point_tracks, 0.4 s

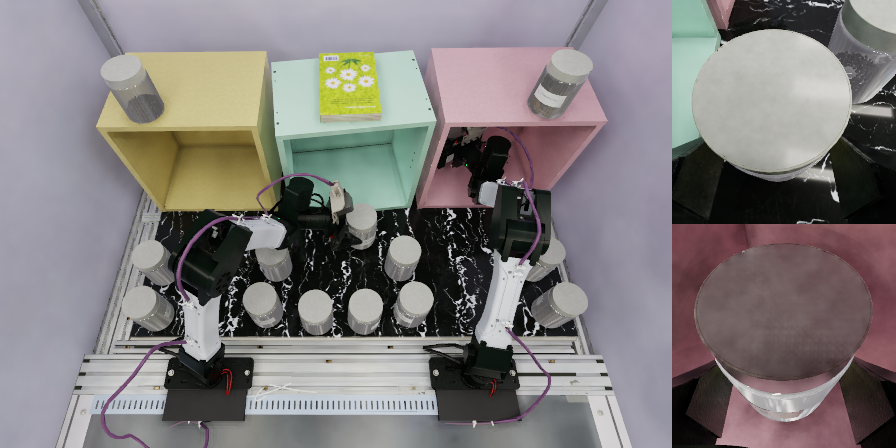R 320 -236 1140, -43 -71 56, 90 -40 20, 81. L 55 9 1024, 96 5 28, 10 87 -49, 81. Camera 974, -1 -49 -87
0: (471.1, 169.3, 1.073)
1: (430.8, 149.6, 1.130)
2: (459.8, 137.4, 1.149)
10: (312.4, 225.4, 0.991)
11: (359.3, 244.6, 1.000)
12: (354.6, 211.3, 1.049)

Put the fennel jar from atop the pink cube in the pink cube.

0: (466.1, 172.1, 1.099)
1: (431.7, 151.3, 1.162)
2: (451.2, 143.8, 1.177)
10: (312.7, 228.4, 1.006)
11: (358.1, 242.3, 1.023)
12: (354.9, 219.9, 1.057)
